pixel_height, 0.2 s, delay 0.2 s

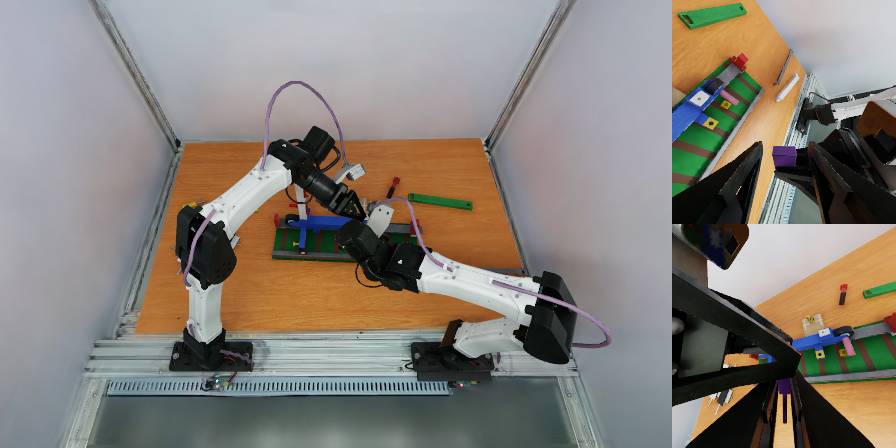R 45 723 436, -20 51 84, 88 47 -8, 9. L 49 706 461, 76 60 -26, 32 -68 -66, 47. Camera 944, 0 85 52, 100 0 0

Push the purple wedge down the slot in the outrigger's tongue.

R354225221500500500491 L356213239500500500463
